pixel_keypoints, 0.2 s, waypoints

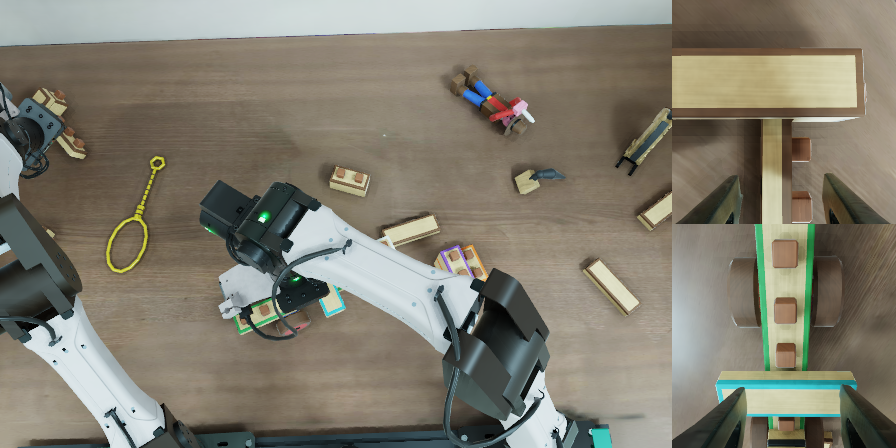R -53 83 797, 4 34 94, -40 -86 32, 42. L -497 -164 967, -9 -29 95, 67 -72 -16, 38. Camera 896, 0 -35 -94

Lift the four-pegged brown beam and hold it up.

R452551491469619491451556493 L183373500223341500205375500
